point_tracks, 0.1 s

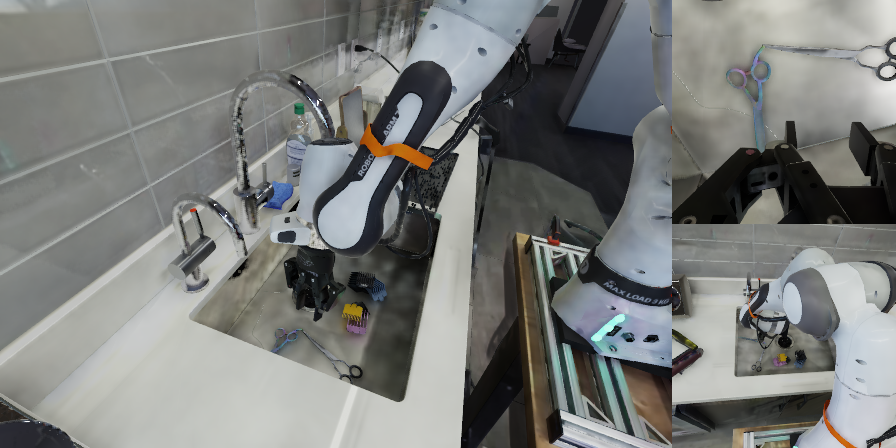R -55 174 667, -14 88 44, 79 37 -49, 44. Camera 688, 5 -80 -60
0: (315.8, 260.2, 0.613)
1: (297.7, 301.5, 0.682)
2: (321.2, 317.2, 0.651)

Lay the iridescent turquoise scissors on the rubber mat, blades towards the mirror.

0: (294.4, 259.4, 0.640)
1: (276.3, 300.5, 0.705)
2: (300.2, 316.5, 0.671)
